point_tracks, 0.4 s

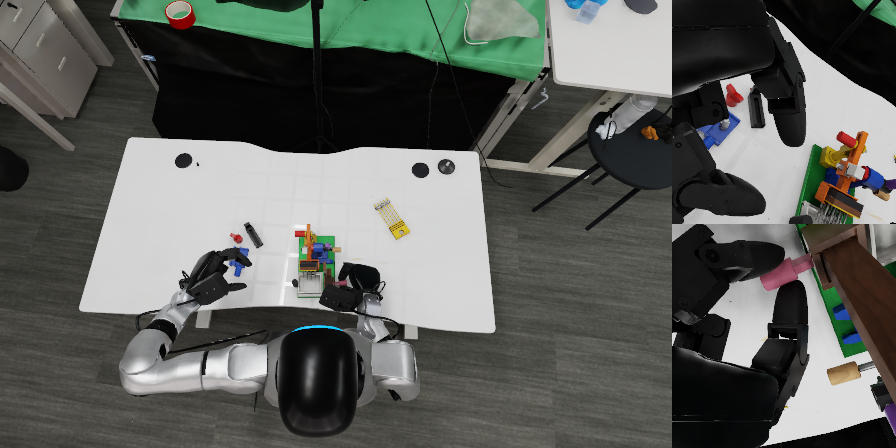R 21 169 1069, -42 29 86, -11 -96 27, 13, tips 5 76 131, 4 97 126, -42 45 65. L -229 126 928, 71 29 64, -16 95 -26, 41, tips 12 -59 128, 11 -109 133, -36 -43 61. Camera 1091, 0 -36 -93
0: (363.4, 275.8, 0.966)
1: (343.9, 288.7, 1.064)
2: (342.6, 277.1, 1.073)
3: (0.005, 0.076, 0.131)
4: (0.004, 0.097, 0.126)
5: (-0.042, 0.045, 0.065)
10: (199.0, 263.5, 0.851)
11: (241.6, 286.6, 0.920)
12: (247.1, 262.5, 0.936)
13: (0.012, -0.059, 0.128)
14: (0.011, -0.109, 0.133)
15: (-0.036, -0.043, 0.061)

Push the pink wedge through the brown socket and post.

0: (359.4, 276.0, 0.965)
1: (340.1, 286.4, 1.066)
2: (339.3, 279.5, 1.071)
10: (199.0, 263.4, 0.851)
11: (241.4, 287.8, 0.920)
12: (247.4, 261.3, 0.937)
13: (0.012, -0.060, 0.128)
14: (0.011, -0.108, 0.133)
15: (-0.036, -0.043, 0.060)
